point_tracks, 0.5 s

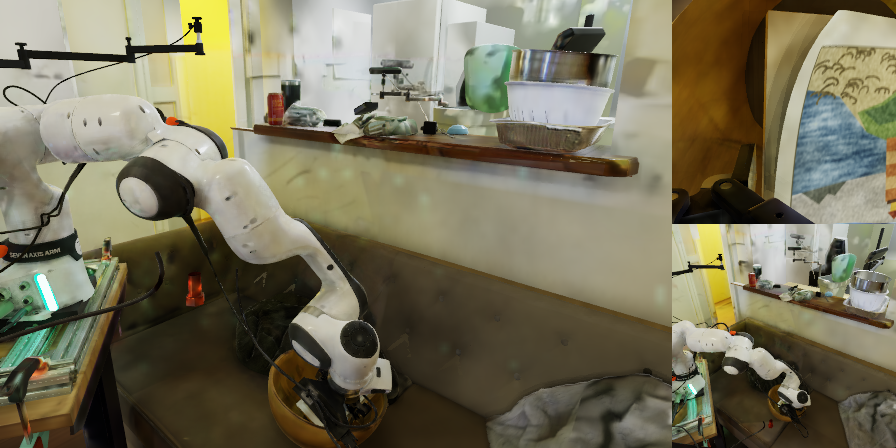R 9 426 1014, -9 65 75, -70 -58 42, 88. Camera 780, 0 -95 -31
0: (345.3, 385.8, 0.924)
1: (356.4, 422.2, 0.992)
2: (324.1, 387.8, 1.036)

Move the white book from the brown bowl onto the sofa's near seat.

0: (350.4, 389.5, 0.933)
1: (356.5, 422.6, 1.008)
2: (325.2, 387.2, 1.045)
